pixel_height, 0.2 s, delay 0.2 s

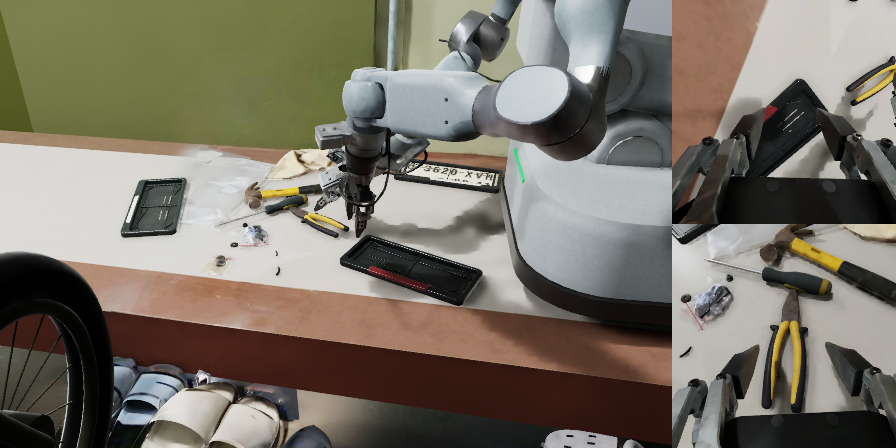R -27 694 1280, -55 76 33, 56 4 83, 71. L 35 626 1063, -8 98 20, -28 -21 94, 54. Camera 754, 0 51 86, 100 0 0

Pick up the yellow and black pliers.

R325206056500501502501 L353225129499499500501
